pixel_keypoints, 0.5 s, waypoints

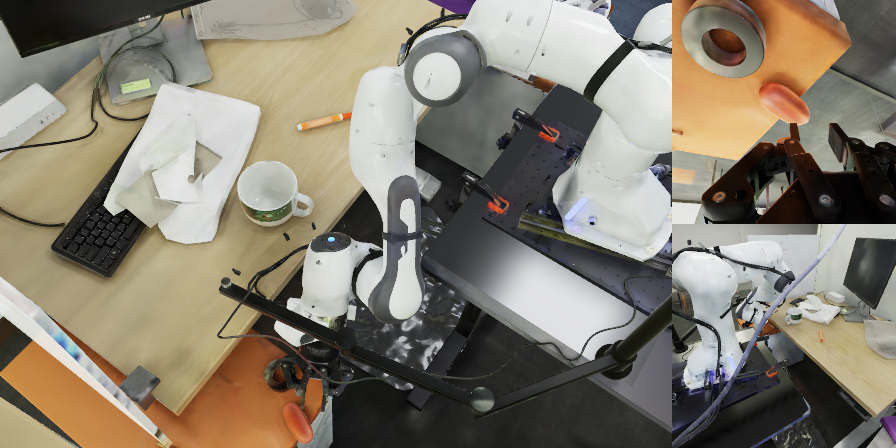R -43 342 1273, -10 91 40, 99 13 -5, 36. Camera 1183, 0 -51 -86

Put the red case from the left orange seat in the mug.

R485690503465764504494771504
